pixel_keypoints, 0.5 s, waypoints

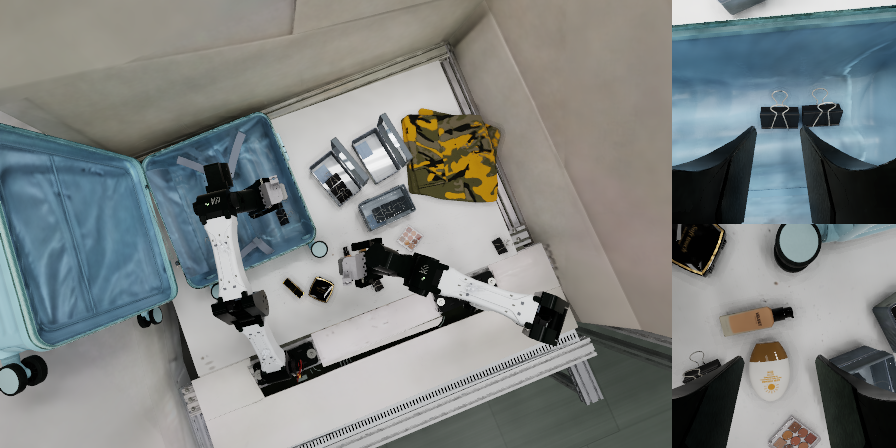R 73 97 929, -65 1 76, -11 -99 -8, 66. L -192 -75 954, 63 -20 75, 30 95 0, 39. Camera 1061, 0 -8 -100

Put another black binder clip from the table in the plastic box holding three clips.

R568593524544622520530581522 L401472501440478501433446501
